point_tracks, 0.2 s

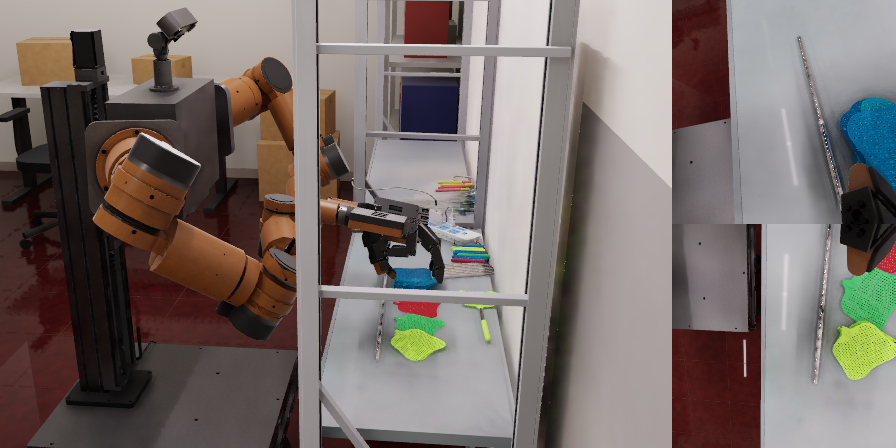R 141 110 1758, 0 94 35, -70 -25 67, 112, tips -94 -58 161, -150 -177 146, -125 -198 142, -37 -90 43, -19 -109 34. L 185 119 2023, -3 89 45, 90 -17 40, 83, tips -91 64 157, -134 161 148, -103 173 149, -37 90 43, -18 109 34. Camera 851, 0 -94 -34
0: (399.4, 223.1, 1.716)
1: (419.9, 281.1, 1.714)
2: (376.5, 264.0, 1.802)
3: (-0.094, -0.058, 0.161)
4: (-0.150, -0.177, 0.146)
5: (-0.125, -0.198, 0.142)
6: (-0.037, -0.090, 0.043)
7: (-0.019, -0.109, 0.034)
10: (409.6, 228.6, 1.969)
11: (423.1, 265.4, 2.044)
12: (389.2, 273.2, 2.002)
13: (-0.091, 0.064, 0.157)
14: (-0.134, 0.161, 0.148)
15: (-0.103, 0.173, 0.149)
16: (-0.037, 0.090, 0.043)
17: (-0.018, 0.109, 0.034)

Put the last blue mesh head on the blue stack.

0: (399.4, 223.0, 1.716)
1: (419.8, 281.0, 1.714)
2: (376.5, 264.0, 1.802)
7: (-0.019, -0.109, 0.035)
10: (408.8, 228.7, 1.968)
11: (426.6, 264.6, 2.047)
12: (384.1, 274.2, 1.996)
13: (-0.093, 0.060, 0.160)
14: (-0.147, 0.176, 0.146)
15: (-0.123, 0.197, 0.143)
17: (-0.019, 0.109, 0.034)
